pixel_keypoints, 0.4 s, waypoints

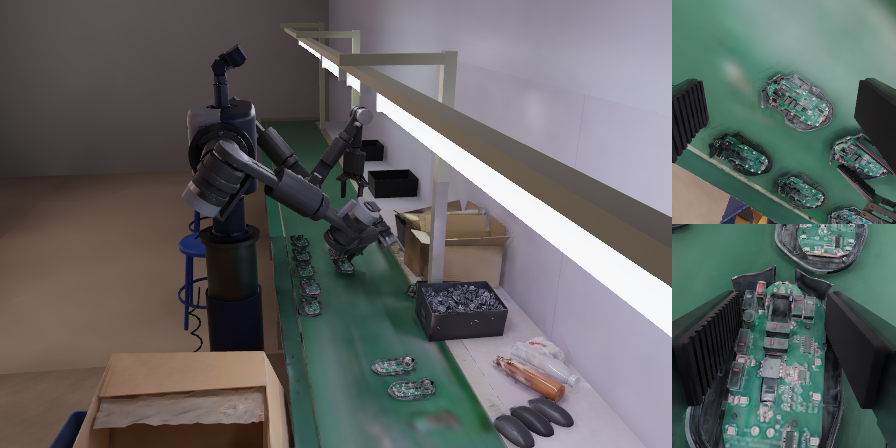R 24 129 2180, -29 41 86, 92 -13 37, 46. L 59 -92 2314, -6 95 31, 75 25 -62, 74. Camera 904, 0 -94 -34

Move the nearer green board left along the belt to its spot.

R517541502500561503514557501
